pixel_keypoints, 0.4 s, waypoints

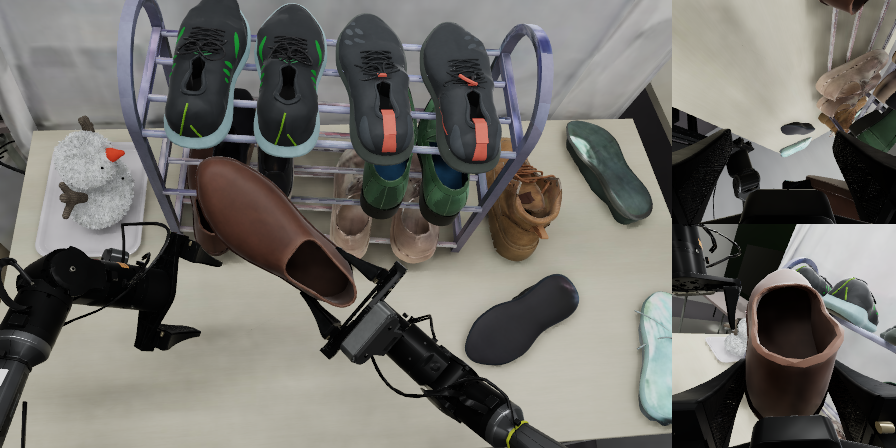R -12 75 795, -73 -64 24, 65 -76 -5, 73. L -200 105 824, 56 20 80, 29 -96 3, 99. Camera 1046, 9 -44 -90

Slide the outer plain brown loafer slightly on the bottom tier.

R541663451457601426481555435 L318579554392526544367635564
